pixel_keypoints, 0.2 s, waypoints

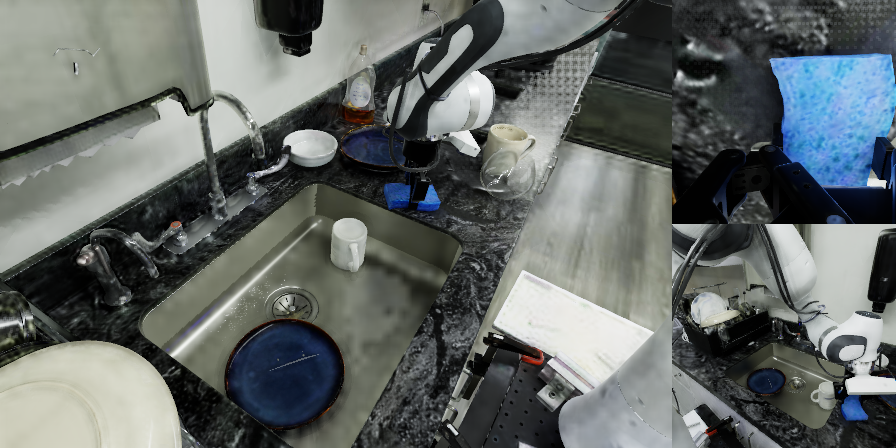R 174 -60 915, -5 76 65, 1 65 -76, 60. Camera 693, 5 -76 -65

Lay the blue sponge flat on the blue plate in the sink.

R584386488574448474576462507
